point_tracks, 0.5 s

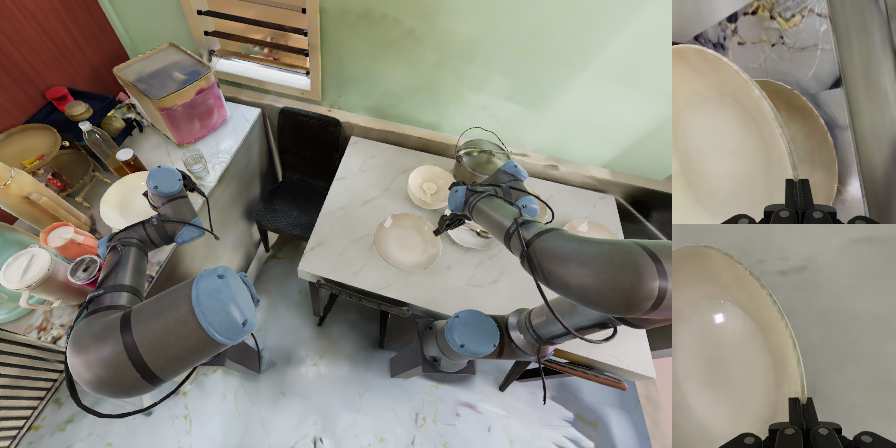R 360 29 1047, -52 59 62, 78 5 62, 3. L -563 -43 968, -48 20 85, 72 64 26, 3. Camera 1019, 3 -52 -85
0: (464.6, 211.6, 0.973)
1: (435.8, 232.2, 1.040)
2: (439.6, 232.4, 1.054)
10: (163.5, 201.2, 0.866)
11: (167.1, 213.1, 0.971)
12: (161.0, 208.5, 0.965)

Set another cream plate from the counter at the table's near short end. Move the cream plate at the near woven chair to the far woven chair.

0: (514.9, 218.9, 0.963)
1: (481.1, 236.2, 1.038)
2: (484.2, 236.9, 1.049)
10: (202.1, 188.2, 0.858)
11: (206.7, 197.4, 0.971)
12: (203.3, 192.1, 0.969)
